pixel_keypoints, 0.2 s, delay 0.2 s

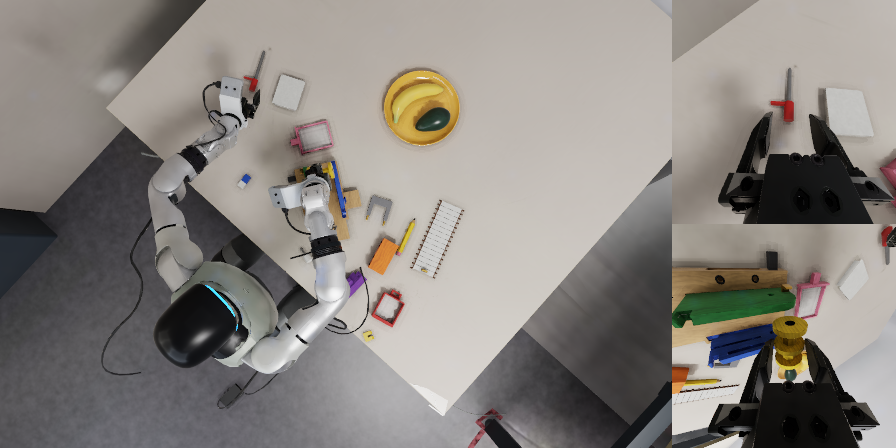R -40 -120 1212, 3 -40 92, -26 -89 -38, 39. L -225 -347 1300, 24 -77 59, 96 28 -1, 46. Camera 1327, 0 -4 -100

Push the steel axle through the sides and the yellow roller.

R480453503485433496482422508 L397345500425305500403296500
